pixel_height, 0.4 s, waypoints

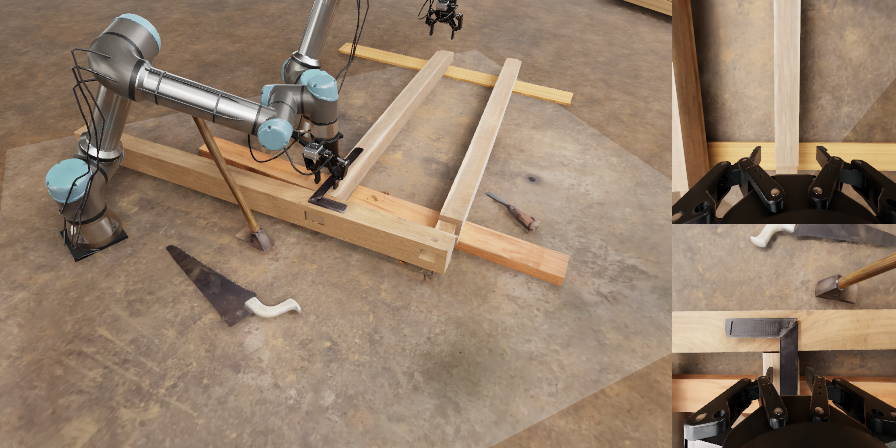R -26 879 1054, 2 100 -4, -88 4 46, 56. L 450 820 1946, 2 100 1, -89 1 45, 87. Camera 1023, 0 71 71, 100 0 0

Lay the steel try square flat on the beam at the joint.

R330165221500500500499 L442037202500500500501
